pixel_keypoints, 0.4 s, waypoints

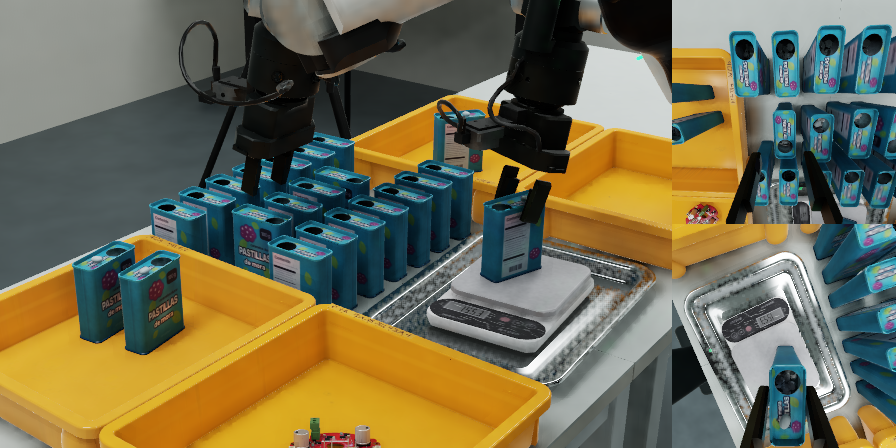R 224 -23 1374, -32 93 20, -54 -35 76, 37. L -90 -58 1410, -30 76 58, 59 -33 74, 40. Camera 668, 0 -91 -41

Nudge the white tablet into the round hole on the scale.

R711302487702457488665431496 L456317500444422499416442501
